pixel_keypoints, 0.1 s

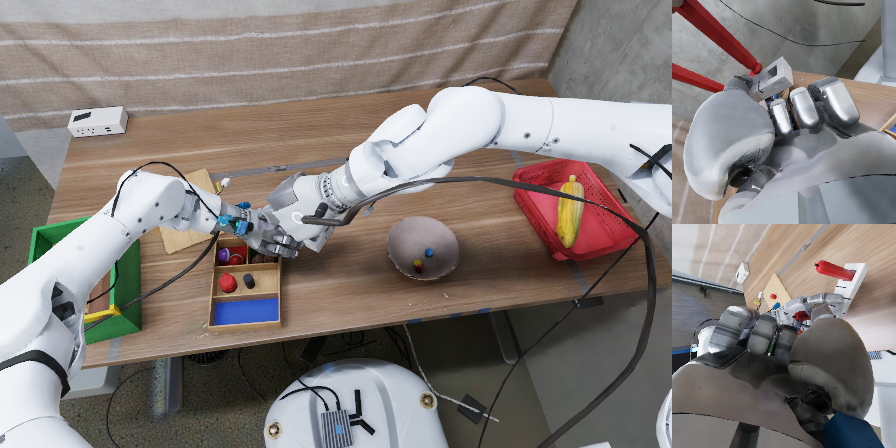R -52 -24 709, -11 -26 96, 94 -33 2, 10, tips -44 -152 229, -44 -170 231, -20 -142 134, 1 -143 131, 21 -149 124. L -16 4 793, 92 15 -35, 22 55 81, 19, tips -63 151 217, -63 179 218, -32 149 122, -11 150 120, 9 156 113. Camera 850, 0 -54 -84

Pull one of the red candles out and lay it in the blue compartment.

R472507497463483498474477498t500500500i500501500r500500500 L440488499494507489491497509l500500500
